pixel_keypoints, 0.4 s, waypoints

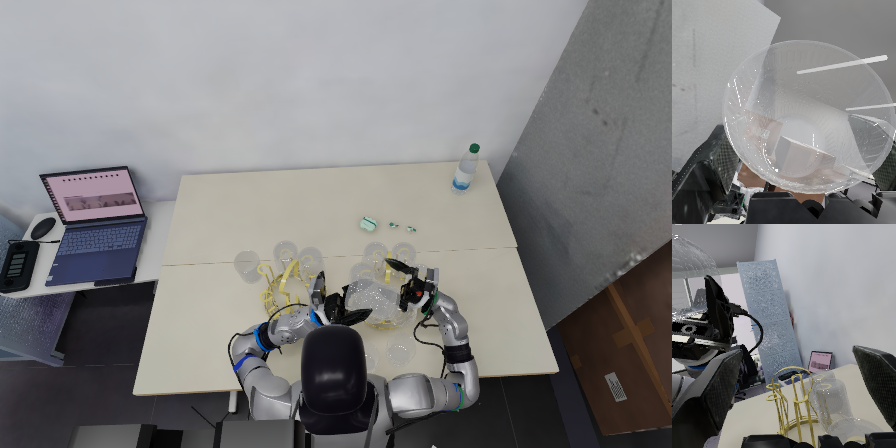R 119 124 918, -86 -48 -18, 24 -69 68, 81. L 68 152 795, 80 -42 -42, -12 59 -80, 76. Camera 1128, -3 -55 -83

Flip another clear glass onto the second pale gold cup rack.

R594640491563620461569569478 L499619520535593525538562513
